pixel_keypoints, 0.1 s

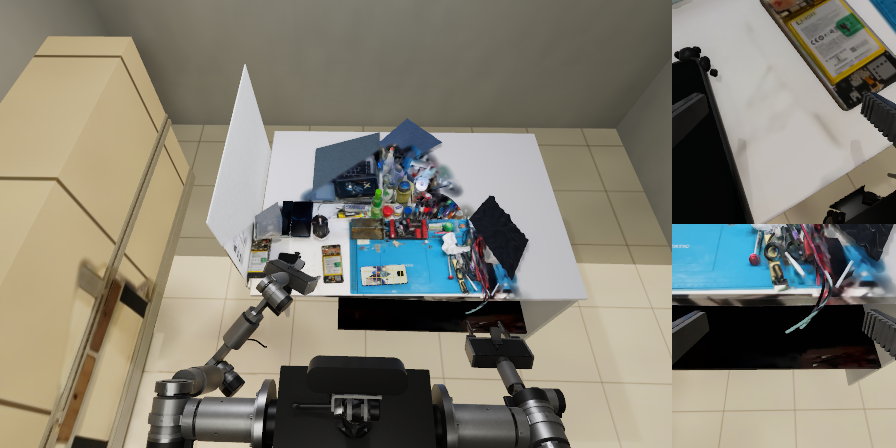R 456 311 1233, 5 -35 94, 100 1 -5, 92. L -103 168 1410, 32 0 95, 87 40 -29, 91. Camera 1346, -1 -54 -84

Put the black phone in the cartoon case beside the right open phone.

R659687500 L454578499482581500452562500
